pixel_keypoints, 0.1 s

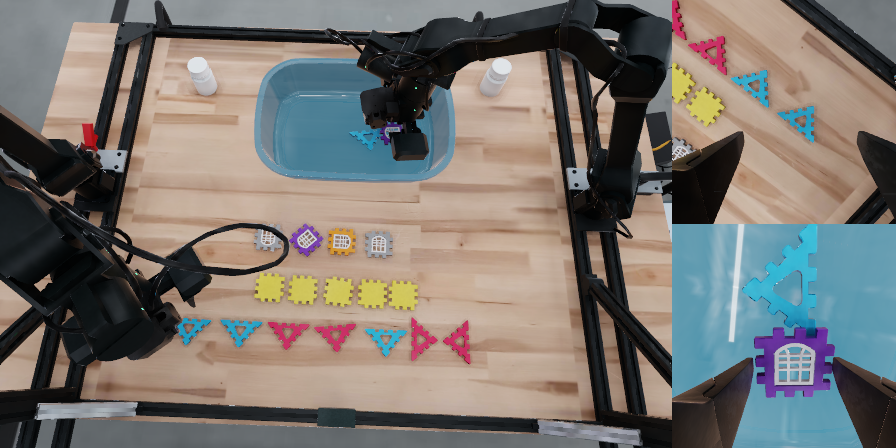R 116 -183 865, -13 30 94, -11 -95 29, 52. L -243 134 619, 15 49 86, -81 55 -18, 79. Camera 778, 1 -32 -95

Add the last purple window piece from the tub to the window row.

R576310500560381503557343498 L281594500297674499361609501
